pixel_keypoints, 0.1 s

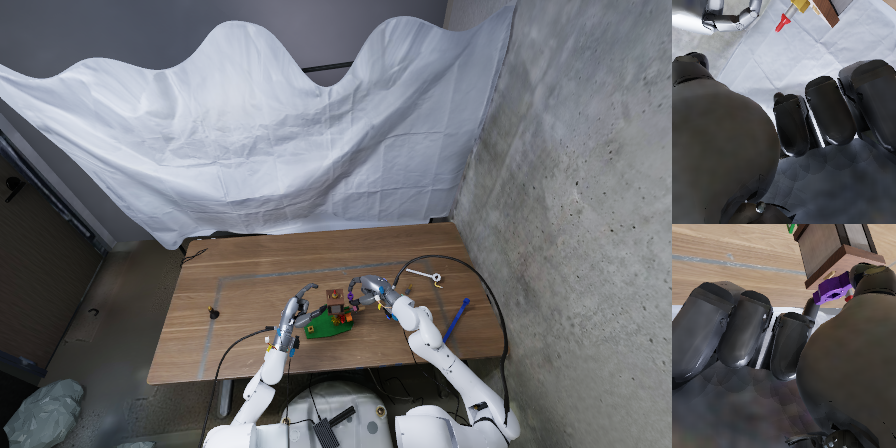R 58 269 1155, -48 60 64, -3 72 -70, 36, tips -71 -143 220, -71 -190 222, -31 -144 124, -10 -148 121, 4 -149 111. L -58 270 1108, 93 -26 27, -38 -68 63, 74, tips -62 120 229, -62 208 230, -23 143 133, -4 147 129, 11 154 118. Camera 1311, -3 -66 -75

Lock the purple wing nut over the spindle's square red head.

R528577493510597482511604504m500500500r500500500l500500500 L452630500480595503490632497t500500500i500500500m500500500l500500500
